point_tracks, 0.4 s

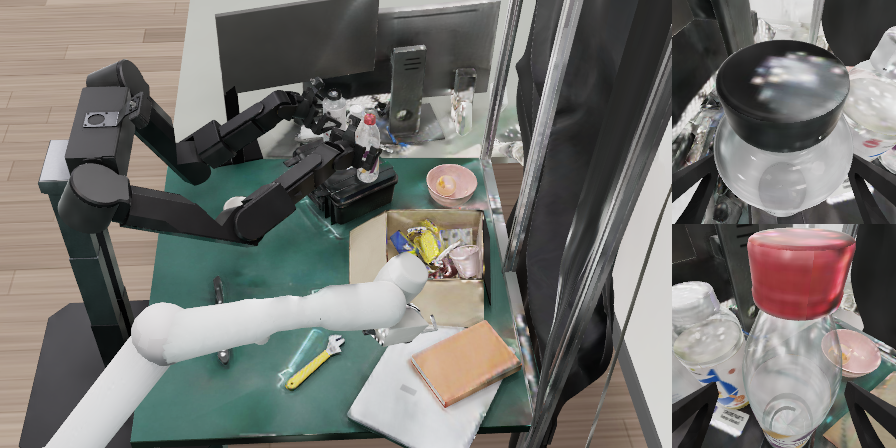R 79 -222 2315, 58 -29 76, 78 45 -43, 99. L -13 -319 2435, 84 10 53, 33 68 -66, 99. Camera 1769, 0 -69 -72
0: (339.4, 153.7, 2.224)
1: (347.5, 135.1, 2.340)
2: (381.8, 152.9, 2.289)
10: (295.9, 107.4, 2.371)
11: (338.5, 126.8, 2.396)
12: (325.1, 102.6, 2.474)

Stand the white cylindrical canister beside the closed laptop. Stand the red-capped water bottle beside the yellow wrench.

0: (340.4, 153.9, 2.221)
1: (348.7, 135.3, 2.337)
2: (383.0, 153.0, 2.286)
10: (295.9, 107.3, 2.371)
11: (338.5, 126.8, 2.395)
12: (325.1, 102.5, 2.474)
